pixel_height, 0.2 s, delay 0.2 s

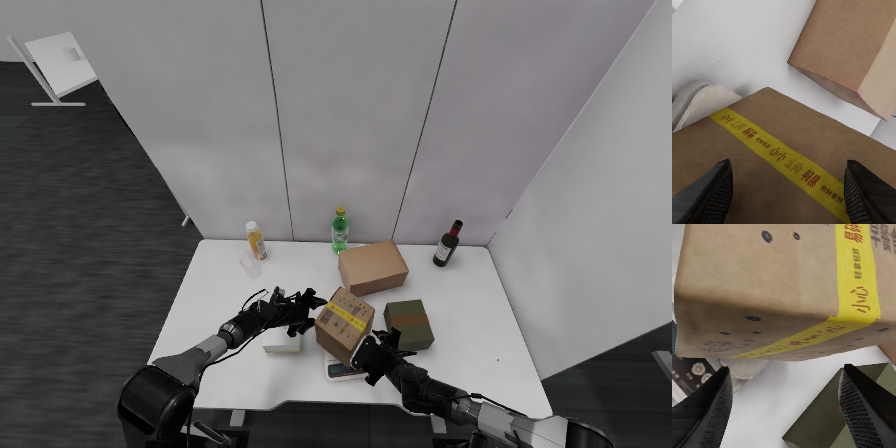R 101 804 272, -30 73 61, 51 -42 75, 59. L -47 805 368, 63 67 38, 40 -71 58, 61. Camera 956, 1 75 66, 100 -1 0

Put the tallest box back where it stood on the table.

R362339158501498503501 L325316151499501500499
